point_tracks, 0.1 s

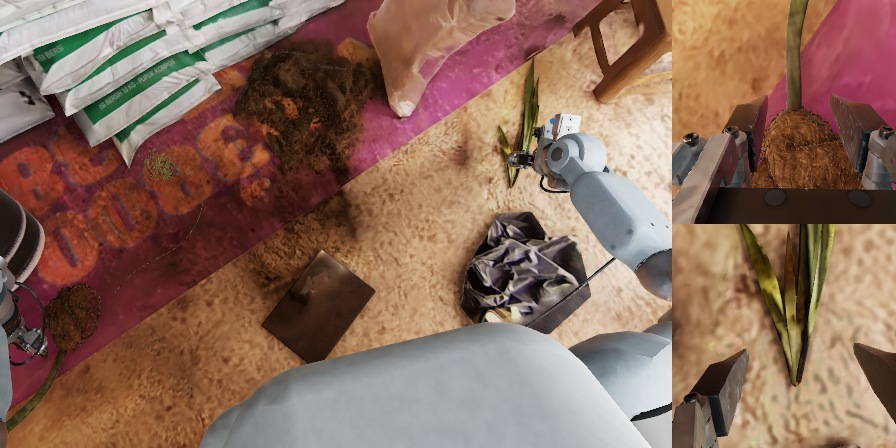R 461 -146 1199, 6 -8 100, 99 17 -4, 70. L -626 267 1022, -11 58 80, -95 -30 9, 42. Camera 1199, 0 -26 -97
0: (542.3, 161.9, 1.080)
1: (506.0, 161.1, 1.201)
2: (543.1, 167.1, 1.197)
10: (11.0, 328.5, 0.925)
11: (22.5, 347.5, 1.025)
12: (48.9, 357.1, 1.019)

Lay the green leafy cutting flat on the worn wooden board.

0: (540.7, 163.2, 1.091)
1: (505.3, 162.1, 1.213)
2: (542.0, 168.3, 1.208)
10: (11.0, 328.4, 0.925)
11: (22.4, 347.4, 1.025)
12: (48.9, 357.0, 1.019)
